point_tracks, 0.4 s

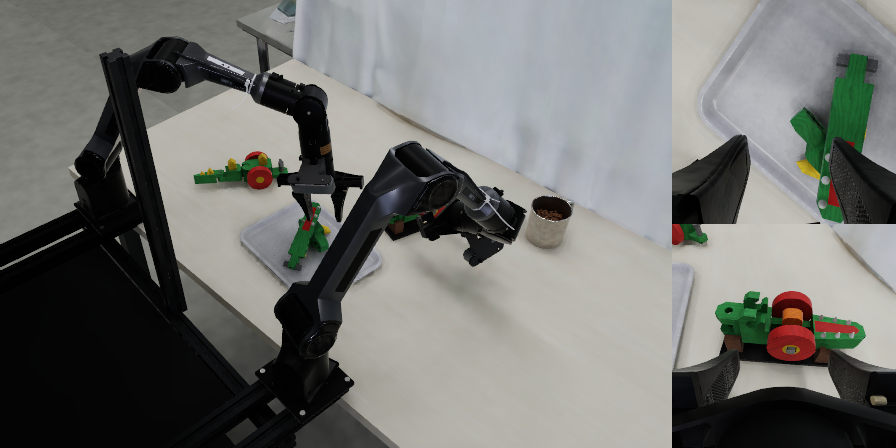R 209 -21 1342, -35 -9 93, 87 -40 28, 83. L -23 -20 1297, 9 85 52, -97 -4 25, 52. Camera 967, 0 -74 -68
0: (473.1, 218.3, 1.230)
1: (419.1, 223.9, 1.327)
2: (461.9, 203.2, 1.356)
10: (317.1, 157.5, 1.234)
11: (306.0, 212.8, 1.305)
12: (341.9, 214.3, 1.288)

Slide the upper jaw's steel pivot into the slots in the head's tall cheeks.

0: (473.1, 218.2, 1.230)
1: (419.0, 223.9, 1.327)
2: (462.0, 203.0, 1.356)
10: (304.0, 177.1, 1.255)
11: (283.5, 228.0, 1.324)
12: (317.3, 237.3, 1.304)
